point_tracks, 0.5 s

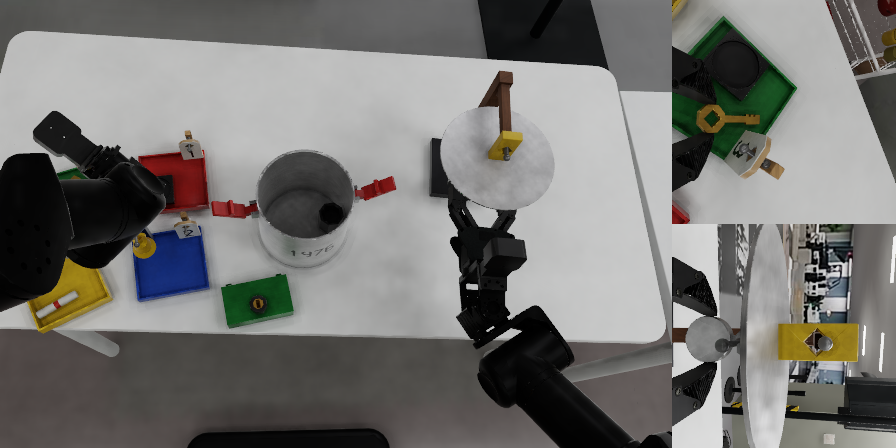R 246 -92 936, 10 -92 37, 99 12 4, 45. L -421 -60 977, -56 0 83, 54 -76 36, 25. Camera 962, 8 -36 -93
0: (482.4, 235.6, 0.891)
1: (463.2, 166.6, 0.934)
2: (501.4, 171.5, 0.937)
10: (110.9, 186.0, 0.878)
11: (104.5, 180.2, 0.985)
12: (86.6, 199.4, 0.969)

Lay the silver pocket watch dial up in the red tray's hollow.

0: (483.3, 234.7, 0.887)
1: (477.2, 167.2, 0.932)
2: (489.0, 168.7, 0.933)
10: (109.8, 185.7, 0.877)
11: (106.1, 176.8, 0.987)
12: (82.1, 202.6, 0.965)
